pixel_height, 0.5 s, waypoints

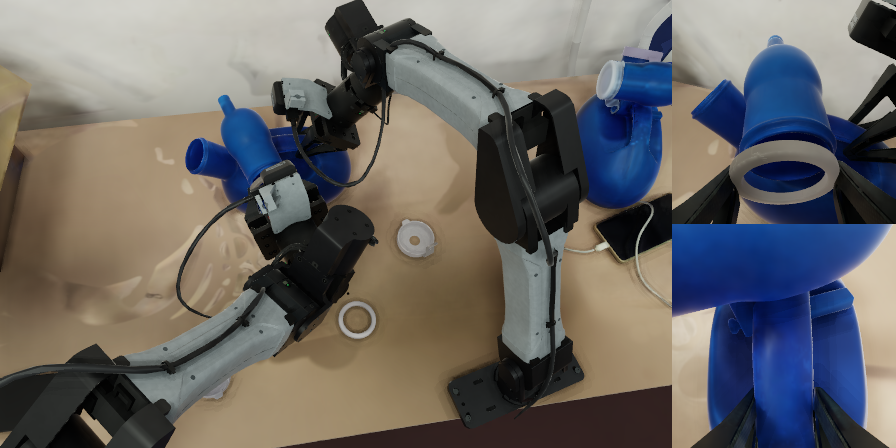R -35 686 455, -64 76 -13, -20 1 98, 33. L -73 645 352, -42 24 88, 89 -9 45, 56. Camera 803, 2 91 42, 100 -3 0

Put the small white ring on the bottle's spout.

R302144116500500499467 L270182159501501500497
